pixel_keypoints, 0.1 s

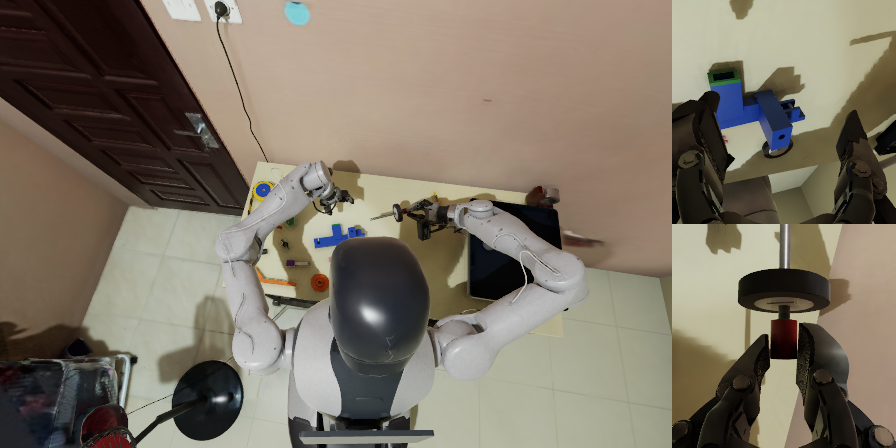R 270 -47 1142, -81 -9 57, -19 -89 -42, 20. L 22 -72 1193, 39 32 87, 90 -34 -28, 82. Camera 1227, -1 -34 -94

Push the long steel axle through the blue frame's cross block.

R605485500573484496572478504 L495453510514471516492480503
